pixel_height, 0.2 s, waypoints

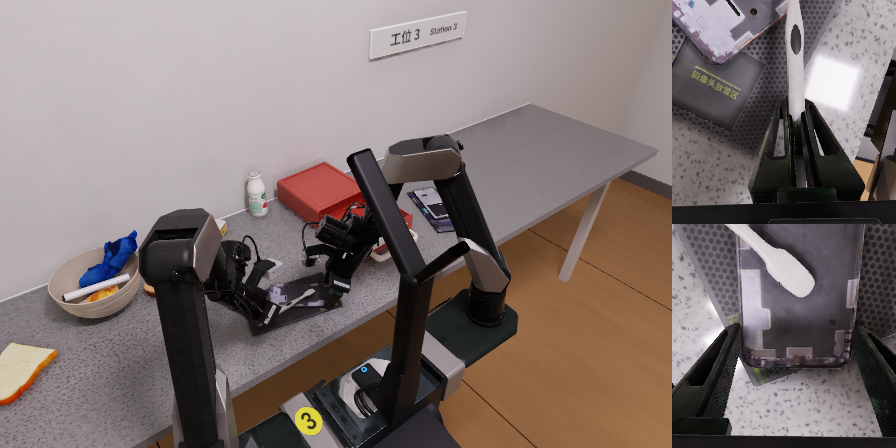R -25 781 766, -45 90 0, -2 -1 100, 73. L -138 753 664, 41 83 37, 80 -13 -58, 10. Camera 800, 0 60 80, 100 0 0

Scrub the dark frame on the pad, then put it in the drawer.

R326292019500500501490 L268324046505499497490
